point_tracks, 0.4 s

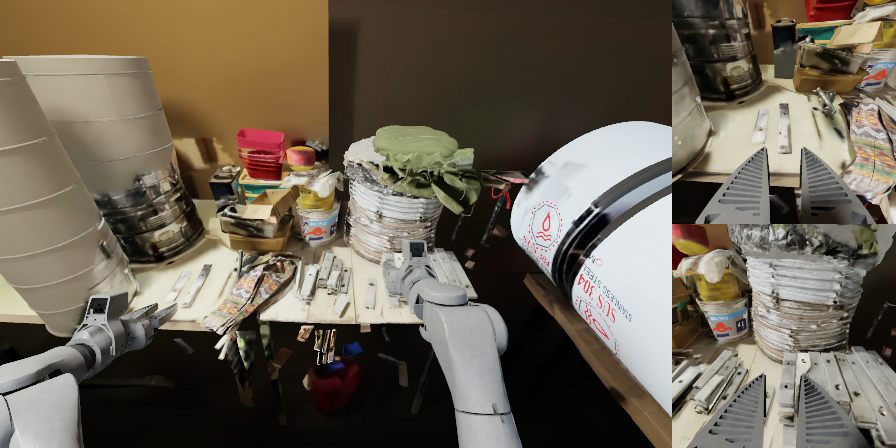R 167 117 763, -1 -6 100, 100 0 1, 42. L -453 222 714, -2 -5 100, 100 0 2, 43. Base. Camera 670, 1 -84 -54
0: (406.8, 276.5, 0.643)
1: (384.3, 265.8, 0.762)
2: (406.5, 265.7, 0.763)
10: (130.3, 327.9, 0.594)
11: (176.0, 308.2, 0.714)
12: (151.8, 308.2, 0.713)
base: (0.000, 0.000, 0.000)

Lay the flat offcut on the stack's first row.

0: (374.5, 283.6, 0.683)
1: (359.9, 271.1, 0.804)
2: (381.7, 271.8, 0.801)
10: (130.4, 327.8, 0.594)
11: (176.2, 308.1, 0.714)
12: (151.7, 308.2, 0.713)
